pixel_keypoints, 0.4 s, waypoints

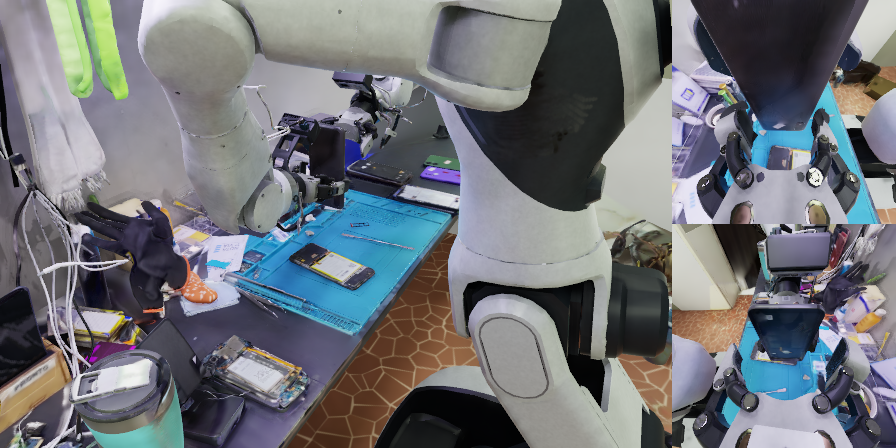R -11 -139 934, -48 64 -60, -86 -24 44, 120. L -21 -83 950, 48 -20 86, 87 25 -43, 81. Camera 549, 0 -87 -49

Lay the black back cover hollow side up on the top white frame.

R523341500 L458446507511441510473426502
